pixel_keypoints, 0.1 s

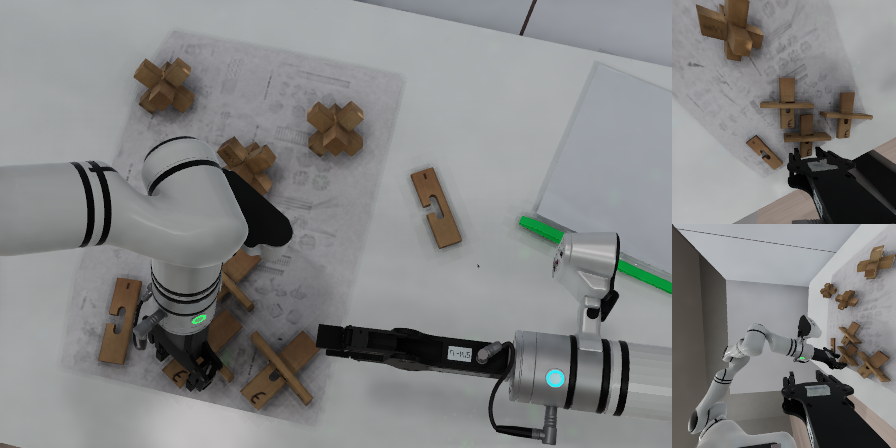R 3 97 717, -98 -10 16, 13 26 96, 46. L -162 145 911, -19 51 84, 73 65 -23, 38. Camera 949, 0 -29 -96

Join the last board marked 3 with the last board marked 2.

R651703500498667497508684503 L350636500365740499325678500
